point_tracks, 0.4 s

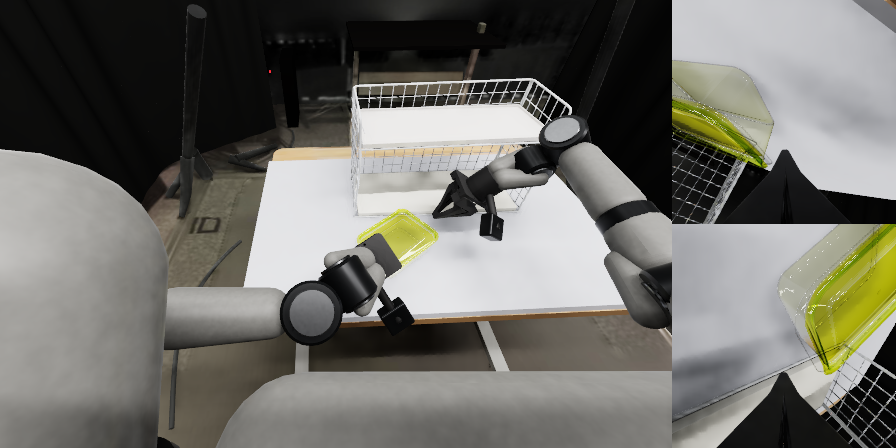R 218 -22 642, -60 49 63, -79 -28 -54, 0. L 48 76 550, 5 10 99, -84 54 -1, 0. Base. Camera 500, 0 -70 -72
0: (489.5, 181.5, 0.566)
1: (440.4, 215.0, 0.648)
2: (434.7, 212.2, 0.637)
10: (364.9, 268.2, 0.431)
11: (357.3, 268.2, 0.550)
12: (366.4, 262.3, 0.550)
base: (0.000, 0.000, 0.000)

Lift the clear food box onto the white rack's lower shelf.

0: (478.4, 198.2, 0.592)
1: (432.2, 229.5, 0.670)
2: (426.7, 226.9, 0.659)
10: (362.2, 282.8, 0.452)
11: (355.1, 280.2, 0.571)
12: (363.9, 274.5, 0.572)
